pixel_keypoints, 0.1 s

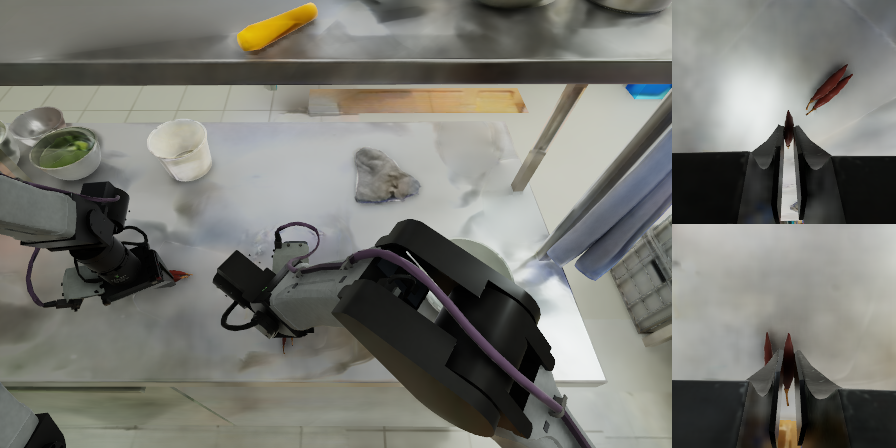R -79 181 690, 0 13 99, 100 -1 0, 9. L -327 111 717, 0 50 86, -42 -79 46, 8. Camera 700, -1 -58 -82

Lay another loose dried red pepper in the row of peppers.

R450664512454651509466651509 L303546500330579498333593502
